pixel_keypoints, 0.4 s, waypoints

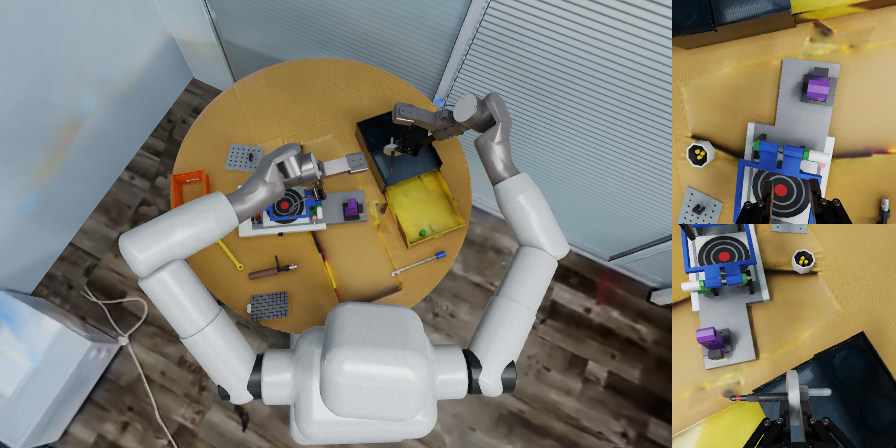R 177 -219 1115, -55 14 82, 11 -96 24, 10. L -42 -99 1092, 17 8 98, 26 96 -13, 33. Camera 1227, 0 -31 -95

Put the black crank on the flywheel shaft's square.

R574373531542401521542391520 L475434500487462500483431501
